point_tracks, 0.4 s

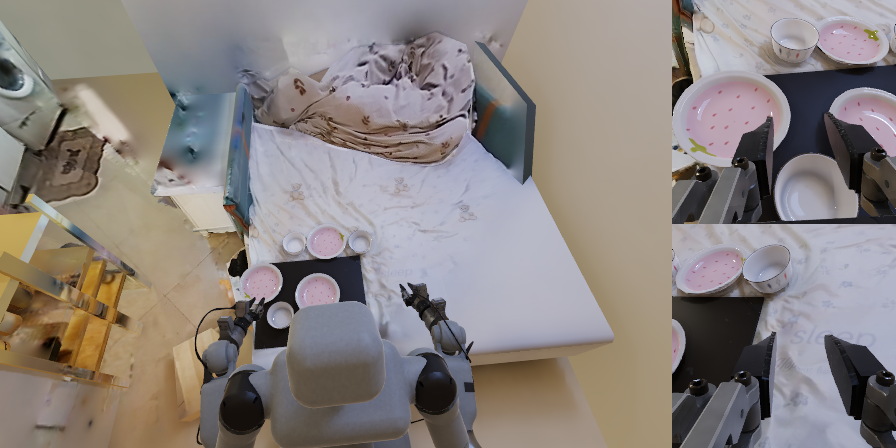R 271 241 1270, -25 -34 91, 97 -14 22, 34. L -301 296 1261, 19 -36 91, 98 -3 -22, 34. Camera 1455, -2 -54 -84
0: (419.4, 302.2, 1.161)
1: (398.4, 286.3, 1.264)
2: (410.9, 283.9, 1.276)
10: (245.3, 318.8, 1.152)
11: (265.4, 299.7, 1.256)
12: (252.7, 299.4, 1.267)

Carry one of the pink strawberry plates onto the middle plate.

0: (406.0, 293.3, 1.212)
1: (387.4, 278.6, 1.315)
2: (397.3, 278.3, 1.328)
10: (255.6, 306.9, 1.207)
11: (273.8, 289.2, 1.310)
12: (264.3, 290.5, 1.323)
